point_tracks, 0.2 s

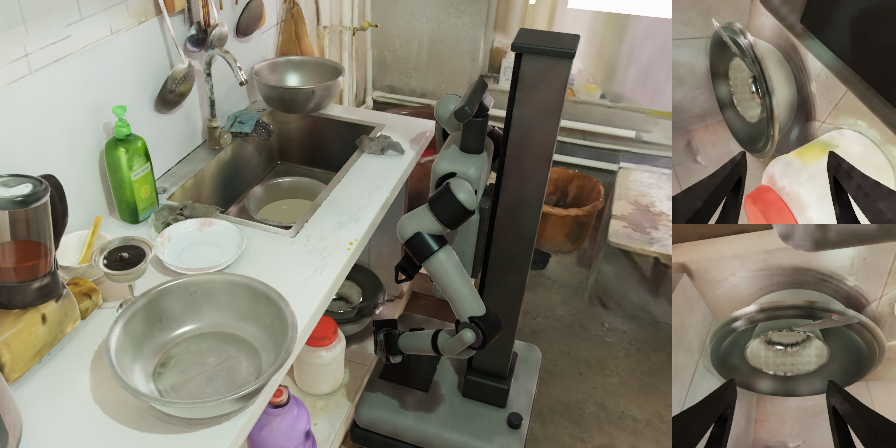R 215 168 2157, -36 62 70, -52 49 -70, 57. L 137 327 1965, -8 8 99, 6 100 -7, 52. Camera 1618, 0 -83 -56
0: (418.9, 254.0, 2.074)
1: (407.5, 269.5, 2.184)
2: (396.9, 282.3, 2.130)
10: (388.6, 338.6, 1.845)
11: (383.0, 347.1, 1.962)
12: (381.5, 322.6, 1.967)

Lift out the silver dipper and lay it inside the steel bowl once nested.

0: (415.9, 260.6, 2.066)
1: (403.8, 275.4, 2.177)
2: (393.2, 288.6, 2.121)
10: (391.8, 331.6, 1.853)
11: (384.9, 339.8, 1.970)
12: (383.2, 315.4, 1.975)
